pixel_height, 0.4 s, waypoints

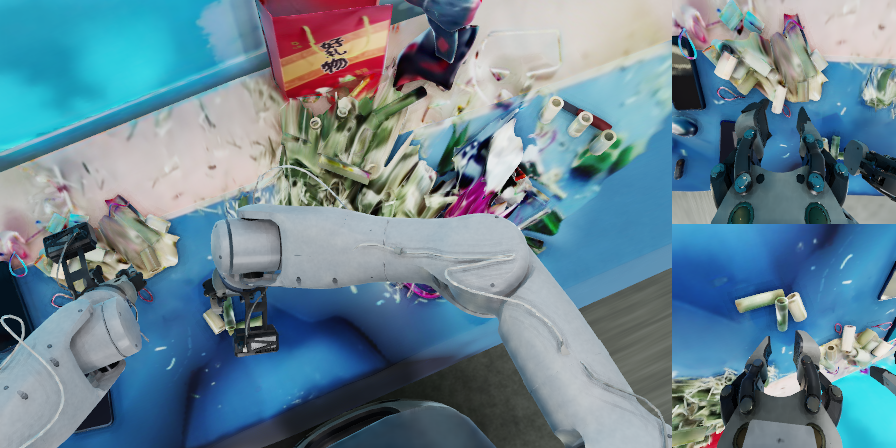R -180 1090 135, -27 95 -19, -94 -30 -16, 32. L -354 1036 162, -20 87 45, 91 0 41, 36. Camera 1148, 0 97 24, 100 0 0

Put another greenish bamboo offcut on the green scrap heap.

R230305019499501500499 L119277112500500500501
